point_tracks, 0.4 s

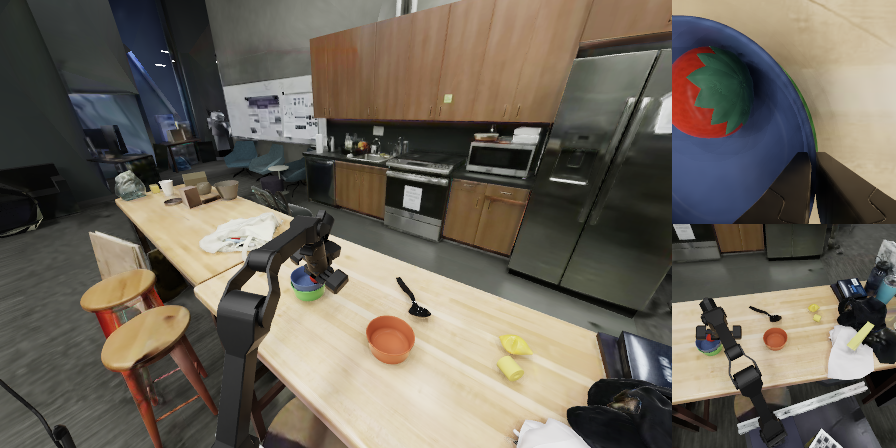R -47 177 773, 7 69 72, 75 44 -49, 1. Camera 566, -4 -90 -43
0: (315.8, 258.2, 0.686)
1: (318.5, 279.1, 0.778)
2: (323.3, 282.8, 0.768)

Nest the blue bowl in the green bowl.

0: (316.1, 261.2, 0.690)
1: (316.6, 279.9, 0.787)
2: (325.7, 286.9, 0.767)
